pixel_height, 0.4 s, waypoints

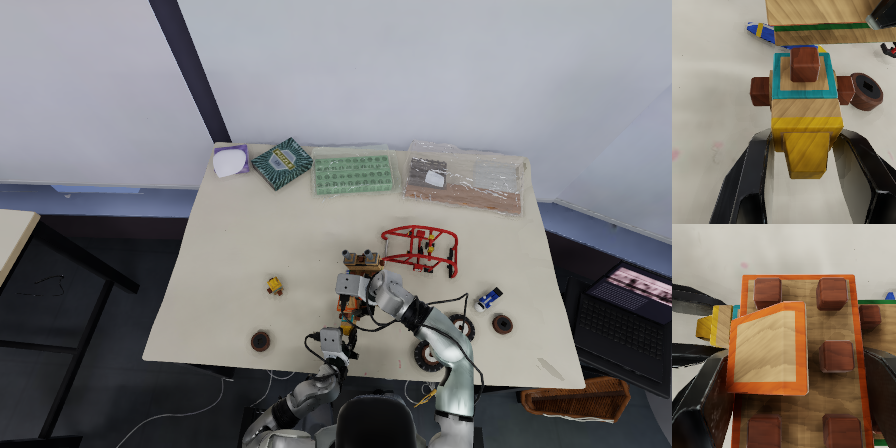R 50 895 259, -37 93 6, 19 1 98, 63. L 30 958 200, 34 42 84, 91 -39 -17, 30. Camera 1021, 0 88 48, 100 0 0

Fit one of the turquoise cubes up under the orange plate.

R358299127501501498486 L350326068496504497487
